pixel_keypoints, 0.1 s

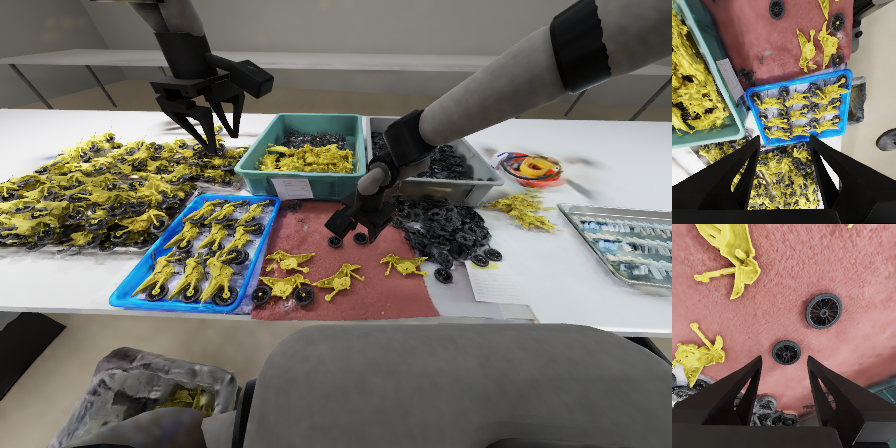R 66 22 494, -2 70 71, -71 -51 48, 55. L -197 -147 351, -1 70 72, -24 69 -68, 59. Base. Camera 394, 1 -70 -72

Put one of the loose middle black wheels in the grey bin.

R533458510539530506513502512 L351237500370389494401359505 B500500500
